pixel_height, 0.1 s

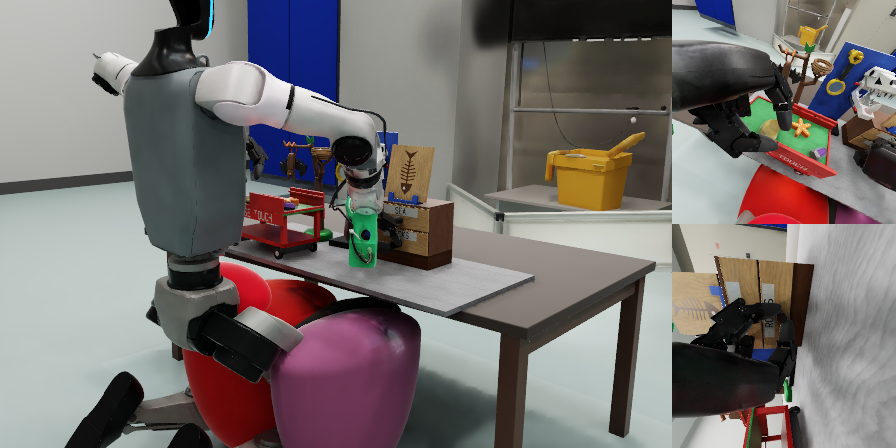R 116 296 1224, 83 38 40, -55 64 53, 14, tips 6 76 130, 3 100 124, -42 41 60. L -181 180 1330, 40 85 -34, -82 16 -56, 20, tips 5 -72 129, 2 -100 124, -42 -40 59. Camera 352, 0 20 98, 100 0 0

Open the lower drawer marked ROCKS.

R387246056500500500486t500500500 L250178173500500500506t500500500i500500500
